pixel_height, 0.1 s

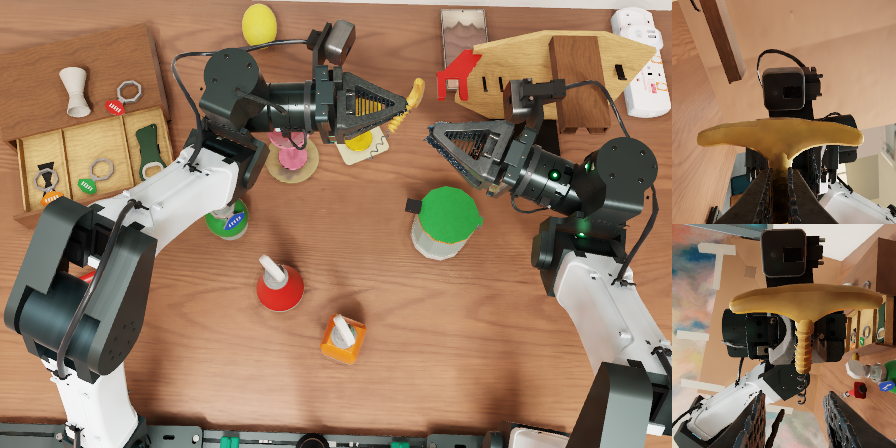R 121 590 307, -91 -2 41, 8 97 23, 29. L 72 593 347, 100 -7 -2, -7 -97 -21, 10. Camera 869, 0 95 32, 100 0 0

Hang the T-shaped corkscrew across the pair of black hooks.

R441136279500500500501 L402101287503500498490
